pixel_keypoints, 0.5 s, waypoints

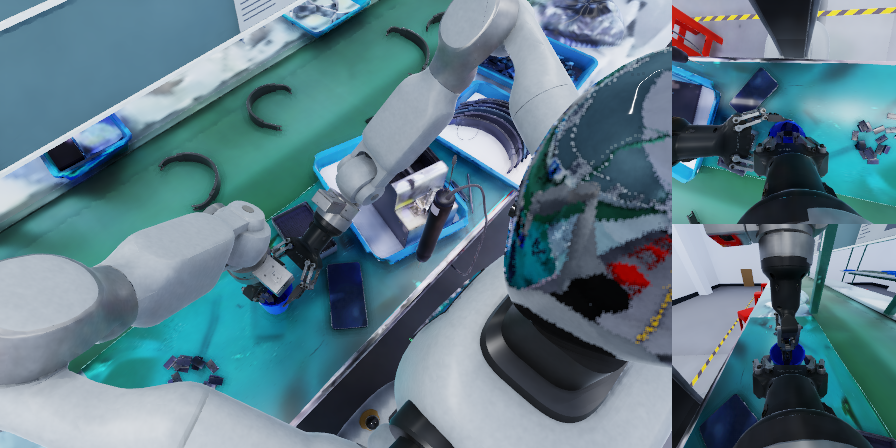R -129 139 947, -62 77 14, -68 -62 38, 73. L -125 148 959, 10 44 89, -64 72 -28, 21. Camera 964, 0 -53 -85

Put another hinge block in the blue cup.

R473534500450621503426581497 L427575497432619495449589500
